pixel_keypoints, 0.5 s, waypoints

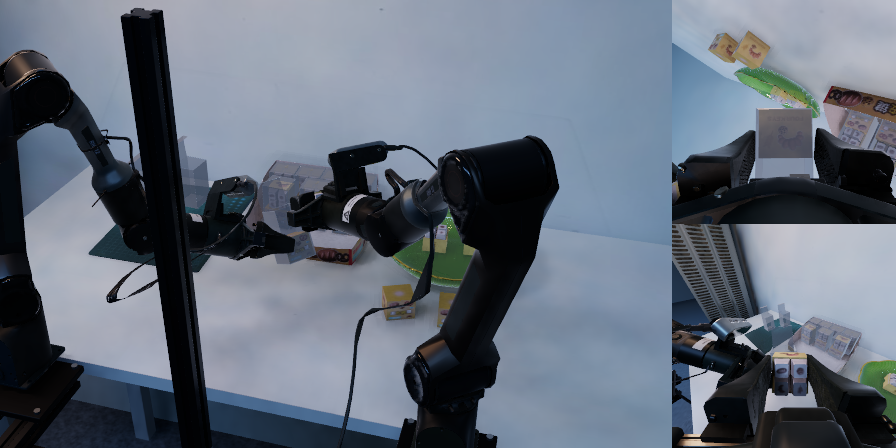R -37 -35 1191, -51 -16 84, 85 -22 48, 42. L -89 32 1257, 85 14 52, -52 3 85, 47. Camera 803, 0 -86 -52

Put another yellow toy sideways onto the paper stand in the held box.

R509486510451469509481459506 L372516500435531497452530503
